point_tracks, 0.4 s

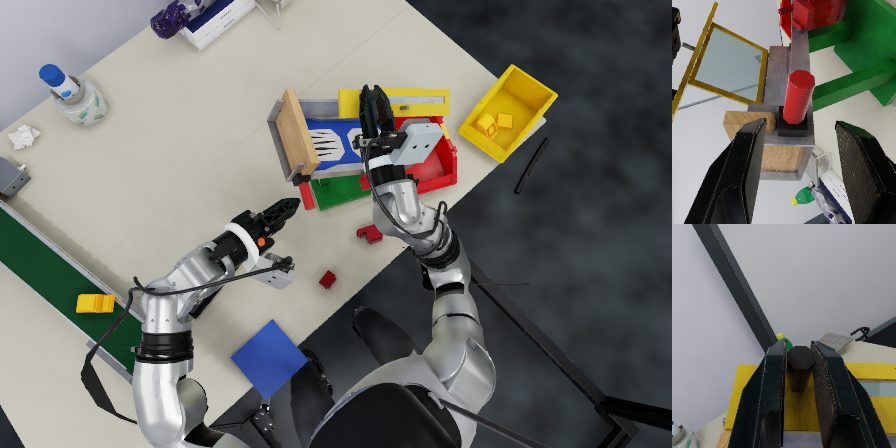R 50 -180 571, -19 -98 2, 85 -15 51, 14. L -71 -22 630, 64 -50 58, -43 39 81, 39. Camera 823, 0 -26 -96
0: (388.7, 178.9, 0.568)
1: (362.2, 93.3, 0.562)
2: (381.9, 93.6, 0.579)
10: (226.7, 252.2, 0.561)
11: (282.8, 217.1, 0.654)
12: (296.2, 200.9, 0.606)

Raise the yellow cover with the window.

0: (403.1, 125.9, 0.530)
1: (363.2, 52.6, 0.560)
2: (375.0, 53.6, 0.570)
10: (226.5, 252.1, 0.560)
11: (283.1, 216.7, 0.653)
12: (296.1, 201.1, 0.605)
